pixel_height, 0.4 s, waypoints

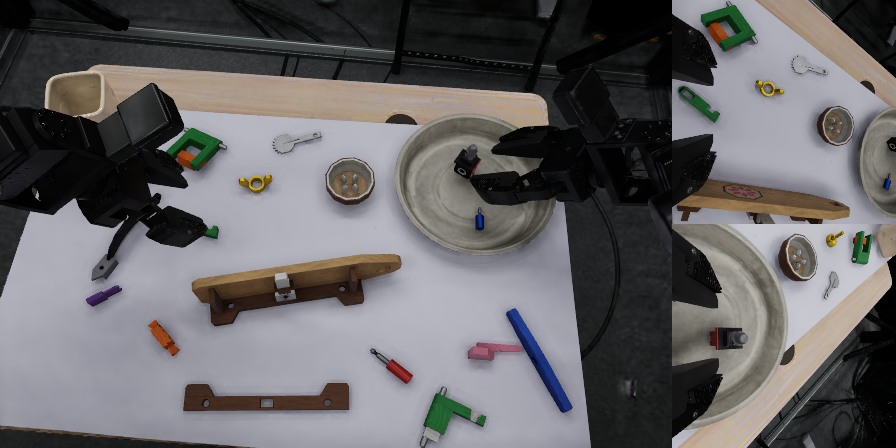R 217 677 398, -58 70 42, 59 0 81, 52. L -189 628 312, 38 89 26, 42 9 -90, 50. Camera 759, 0 91 41, 100 0 0

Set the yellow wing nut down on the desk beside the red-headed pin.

R485160082499499499499 L245171071485540520499
